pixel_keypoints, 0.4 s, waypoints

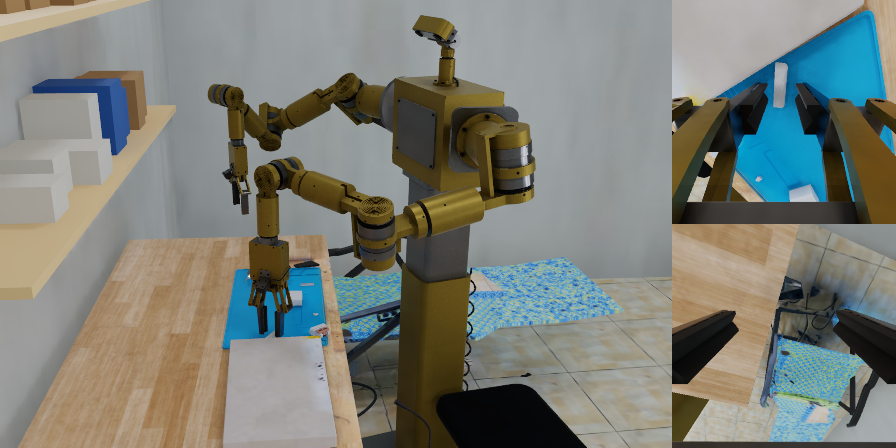R -311 -44 2354, 1 94 35, -38 -32 87, 91. L -154 251 1706, 0 94 35, -92 -14 37, 30. Camera 853, 0 -94 -34

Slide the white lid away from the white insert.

R404428500 L434595502427660501445666501
